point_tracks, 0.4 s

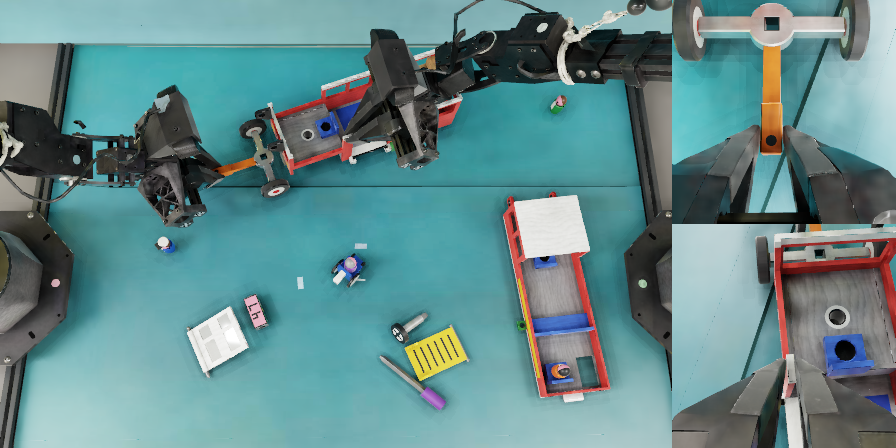R 21 -117 784, -76 35 55, -27 -94 22, 4. L -166 -74 829, 62 -1 78, 36 89 -28, 12. Camera 809, -1 -29 -96
0: (429.4, 91.7, 0.717)
1: (354.8, 142.9, 0.781)
2: (349.8, 126.4, 0.786)
10: (140.4, 164.5, 0.735)
11: (219.9, 180.6, 0.824)
12: (213.0, 160.7, 0.833)

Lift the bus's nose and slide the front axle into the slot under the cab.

0: (429.4, 91.7, 0.717)
1: (354.4, 141.5, 0.781)
2: (350.2, 127.7, 0.786)
10: (149.3, 162.2, 0.738)
11: (227.1, 177.4, 0.828)
12: (220.8, 159.8, 0.836)
